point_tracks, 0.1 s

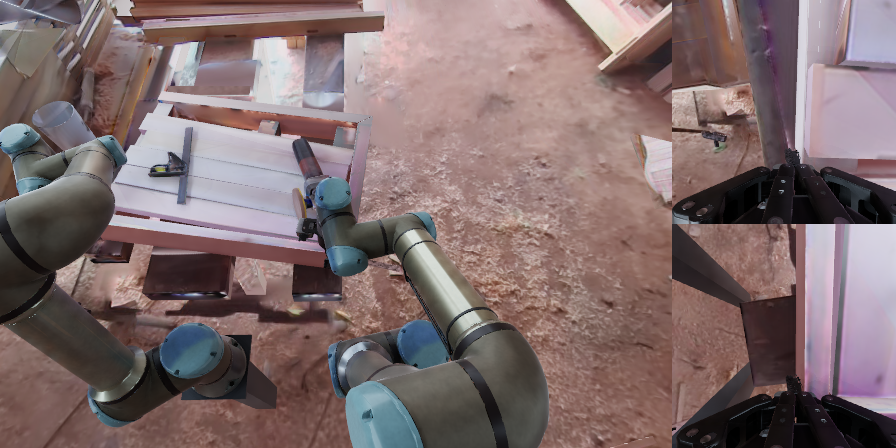R -10 94 1041, -2 50 87, 15 -85 50, 0. L -720 -37 1116, -1 50 87, 99 14 -7, 0. Camera 1048, 1 -50 -87
0: (333.0, 237.9, 0.937)
1: (331.9, 261.7, 1.036)
2: (333.0, 255.1, 1.046)
10: (67.1, 187.8, 1.012)
11: (94.8, 211.8, 1.116)
12: (88.4, 210.9, 1.117)

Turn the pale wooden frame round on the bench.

0: (336.5, 234.7, 0.940)
1: (335.4, 258.4, 1.040)
2: (336.4, 251.8, 1.050)
10: (69.5, 189.9, 1.010)
11: (97.5, 213.6, 1.114)
12: (91.0, 212.8, 1.115)
